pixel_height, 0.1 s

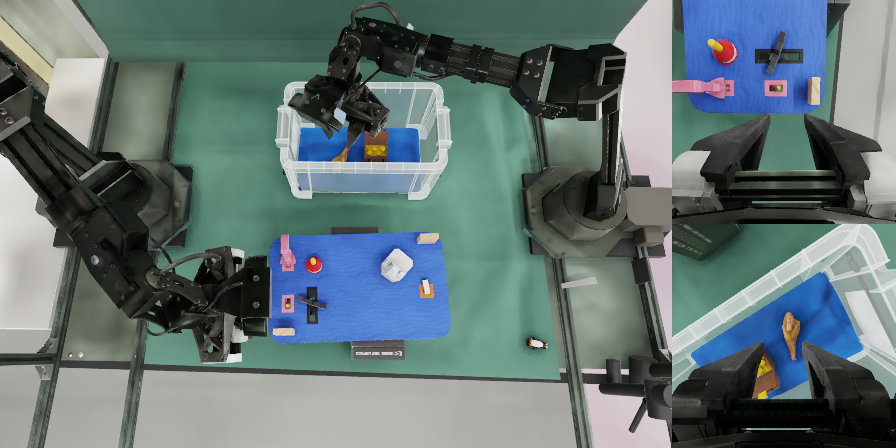R -3 714 396, -13 95 -30, -84 6 54, 38. L -126 644 69, 47 88 3, 5 1 -100, 31. Camera 873, -1 95 30, 100 1 0

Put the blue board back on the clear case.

R346140198505509503499 L261325223499501496501
